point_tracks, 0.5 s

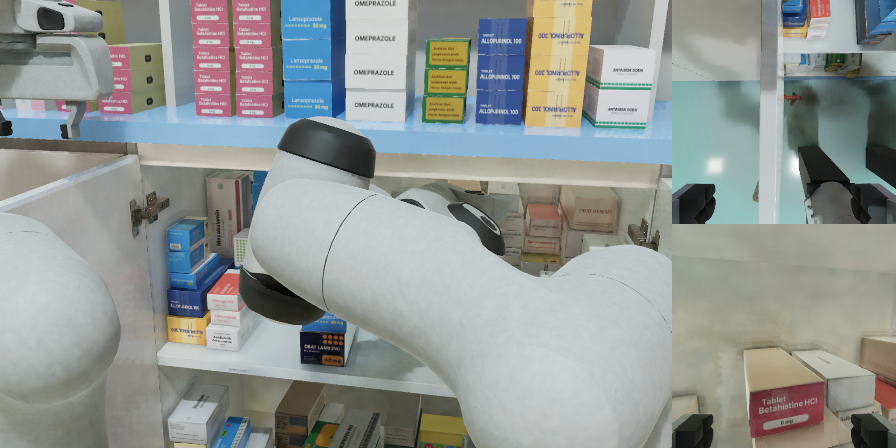R 220 -44 1227, 42 -15 90, 91 13 -40, 78. L -363 -116 813, 0 96 29, 98 6 -20, 78. Camera 563, 0 -96 -29
0: (438.4, 208.1, 1.119)
1: (431.0, 196.7, 1.246)
2: (483.6, 202.8, 1.207)
10: (22.9, 24.6, 0.778)
11: (72.3, 129.6, 0.803)
12: (0.2, 126.9, 0.823)

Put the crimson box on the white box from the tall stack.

0: (451.0, 204.8, 1.144)
1: (437.8, 194.4, 1.271)
2: (490.3, 198.9, 1.237)
10: (22.9, 24.5, 0.779)
11: (72.1, 129.6, 0.803)
12: (0.1, 126.8, 0.822)
